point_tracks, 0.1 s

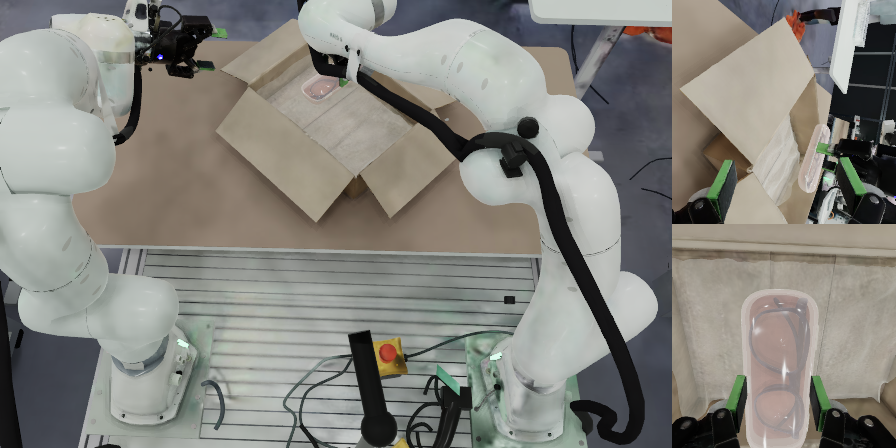R -5 -336 1241, 0 43 90, 70 64 -31, 58. L -257 -386 1232, 79 -11 60, 45 -56 -70, 87. Camera 1111, 0 -44 -90
0: (333.4, 34.6, 1.133)
1: (321.6, 64.7, 1.253)
2: (346.1, 84.2, 1.229)
10: (167.9, 45.9, 1.160)
11: (228.0, 31.3, 1.195)
12: (213.4, 68.7, 1.269)

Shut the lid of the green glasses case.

0: (323.9, 48.5, 1.171)
1: (315.4, 77.9, 1.289)
2: (334.8, 93.8, 1.269)
10: (167.8, 45.9, 1.160)
11: (228.0, 31.3, 1.195)
12: (213.3, 68.6, 1.269)
